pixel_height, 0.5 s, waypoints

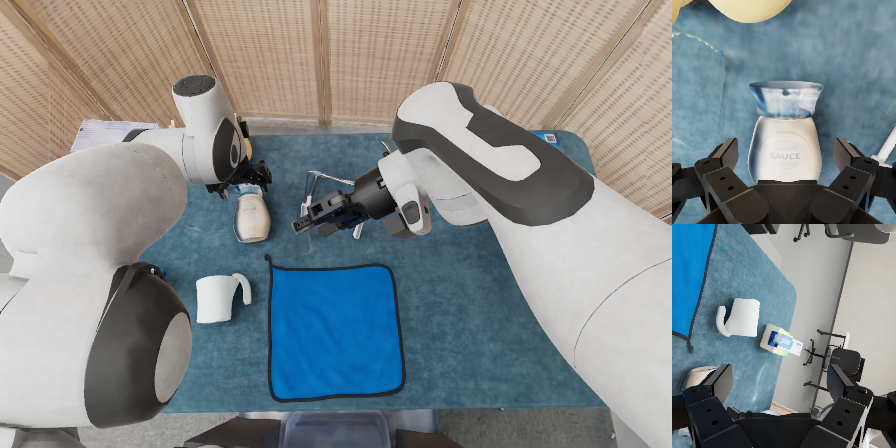R -52 575 216, -83 47 -28, -41 -88 -24, 80. L -235 787 390, 1 99 -11, 99 1 17, 84. Camera 866, -2 93 36, 100 2 0

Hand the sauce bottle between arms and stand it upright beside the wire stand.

R311229291500500500501 L246190078502501500501
